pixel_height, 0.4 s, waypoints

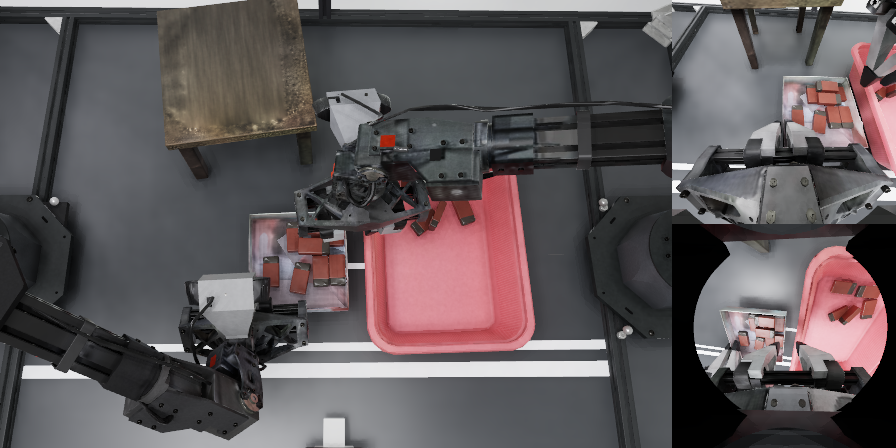R 27 691 201, -5 100 -7, 99 6 15, 29. L -110 741 140, -4 66 75, 100 -1 6, 2. Camera 795, 1 96 29, 100 -1 0

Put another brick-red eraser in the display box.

R473199089507483497501 L251284054500500500498
